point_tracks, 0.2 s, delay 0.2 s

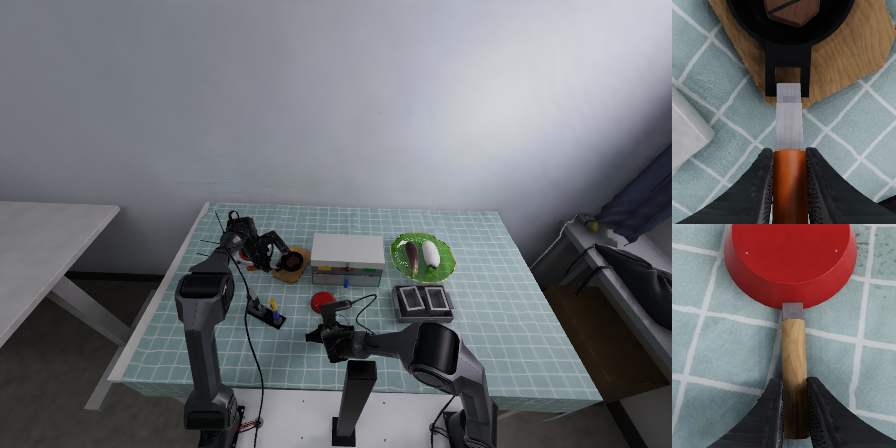R -26 336 864, -12 20 97, 98 -12 15, 13. L -250 148 948, 10 63 77, 62 57 -54, 17. Camera 865, 2 -70 -71
0: (331.9, 336.0, 0.747)
1: (322.8, 329.5, 0.861)
2: (332.9, 327.6, 0.866)
10: (253.7, 246.9, 0.855)
11: (267.6, 269.5, 0.938)
12: (262.6, 262.7, 0.957)

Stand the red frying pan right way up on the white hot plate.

0: (331.9, 336.1, 0.747)
1: (324.1, 329.4, 0.862)
2: (331.7, 328.0, 0.865)
10: (246.1, 249.1, 0.842)
11: (262.3, 269.0, 0.931)
12: (259.4, 265.1, 0.943)
